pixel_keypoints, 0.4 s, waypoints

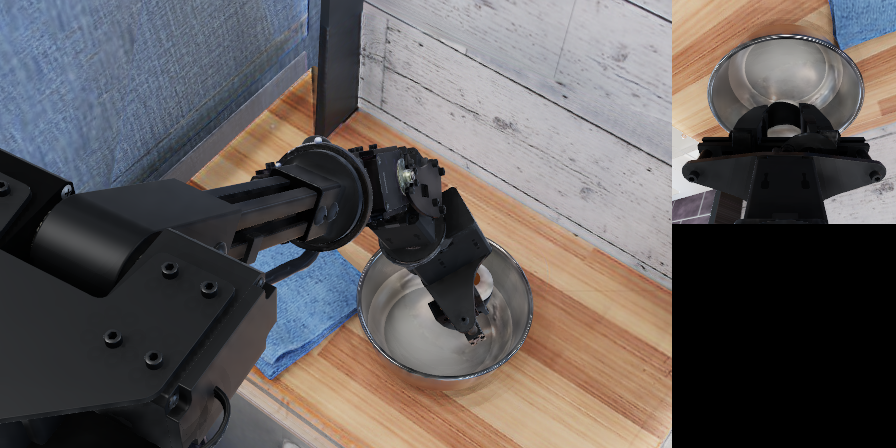R 78 44 636, 37 39 84, -37 -77 52, 24. Camera 612, 0 -56 -83

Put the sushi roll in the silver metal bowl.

R563496502629633506609575496
